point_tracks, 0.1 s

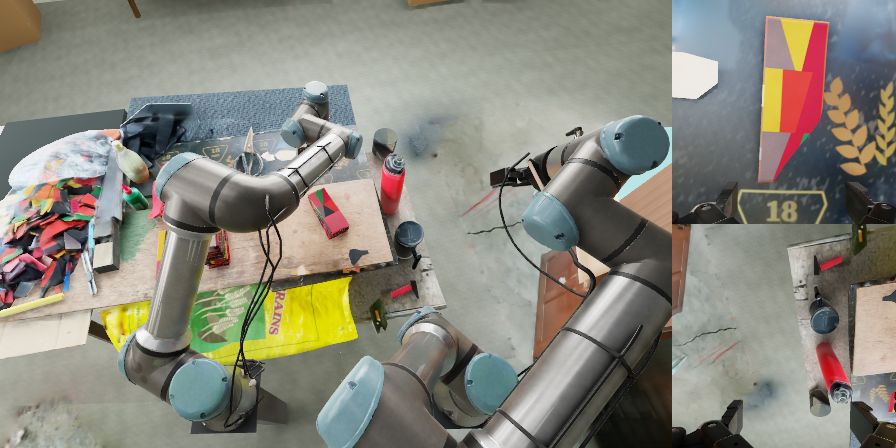R 383 -87 769, -1 5 100, -100 0 -1, 87. L -59 -217 1283, 0 51 86, 98 -18 11, 87. Camera 1046, 0 -50 -86
0: (548.7, 172.7, 0.649)
1: (539.9, 183.5, 0.770)
2: (489.9, 183.3, 0.769)
10: (318.2, 139.3, 1.180)
11: (334.1, 160.9, 1.289)
12: (304.7, 165.6, 1.278)

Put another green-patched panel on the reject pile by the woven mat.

0: (548.7, 172.7, 0.649)
1: (539.9, 183.5, 0.770)
2: (489.9, 183.2, 0.769)
10: (323.9, 151.1, 1.100)
11: (340.0, 171.4, 1.212)
12: (309.6, 179.8, 1.194)
